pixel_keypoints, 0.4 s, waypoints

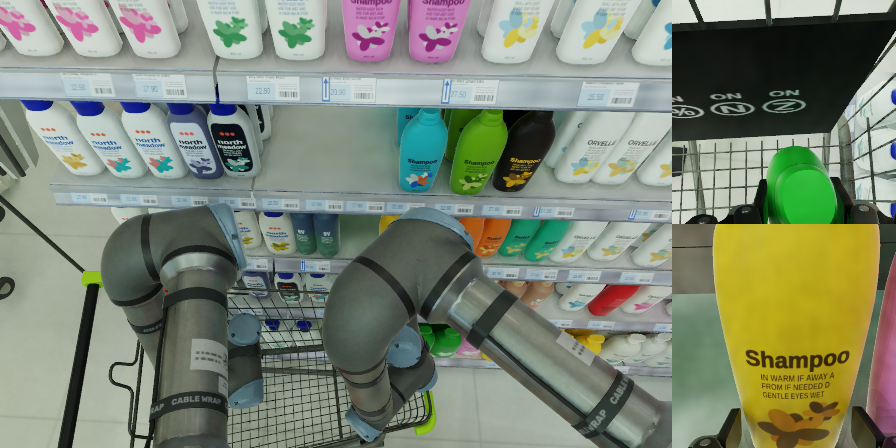R 143 60 1141, 5 -59 80, 100 4 -4, 77. L -292 389 1277, -29 51 81, -7 -86 51, 44. Camera 749, -2 -52 -85

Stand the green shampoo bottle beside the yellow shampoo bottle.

R561605463537550466580553466 L399677459394691455394705470
